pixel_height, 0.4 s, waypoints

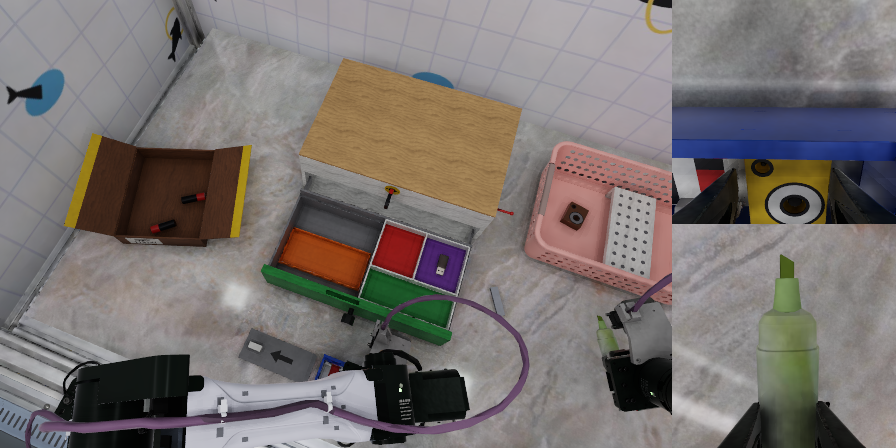R 404 652 54, 8 95 32, 98 -13 14, 24. L 47 728 11, -1 100 5, 93 3 -36, 42. Camera 753, 0 92 38, 100 0 0

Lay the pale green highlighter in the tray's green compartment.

R578350122497471501489 L374392066501500487499
